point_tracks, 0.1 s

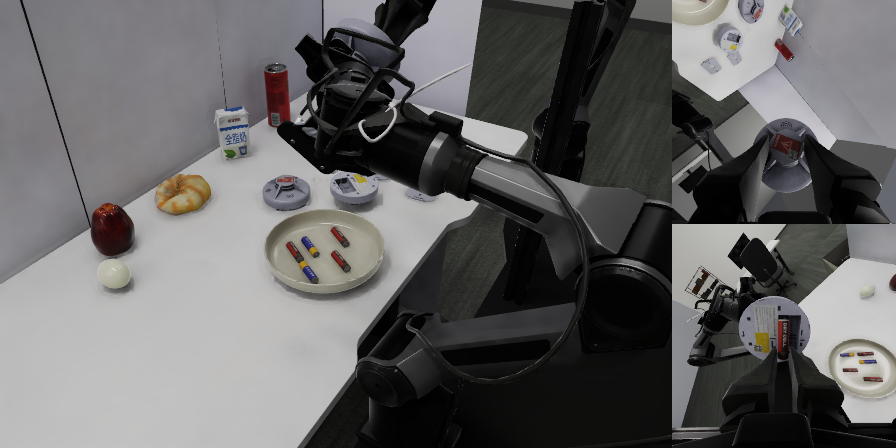R 60 -231 729, -46 83 -30, -45 8 89, 13. L 17 -184 688, 2 -46 89, -74 -60 -29, 42. Camera 651, -1 -80 -60
0: (421.6, -20.1, 0.765)
1: (389.5, 40.5, 0.714)
2: (376.3, 49.5, 0.744)
10: (350.3, 98.5, 0.581)
11: (330.9, 55.2, 0.679)
12: (368.7, 90.0, 0.697)

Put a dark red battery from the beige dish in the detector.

0: (415.1, -14.9, 0.761)
1: (382.4, 50.1, 0.717)
2: (374.4, 55.5, 0.735)
10: (350.3, 98.8, 0.582)
11: (337.9, 61.8, 0.682)
12: (361.9, 83.9, 0.694)
